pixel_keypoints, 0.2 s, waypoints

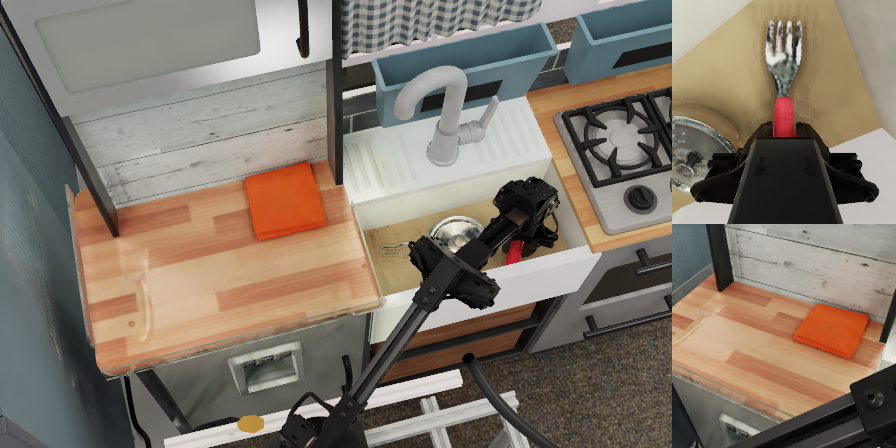R 275 32 1290, -1 46 89, 96 25 -12, 19. Camera 1100, 0 -44 -90

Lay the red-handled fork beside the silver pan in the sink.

R696481505663530505696542504
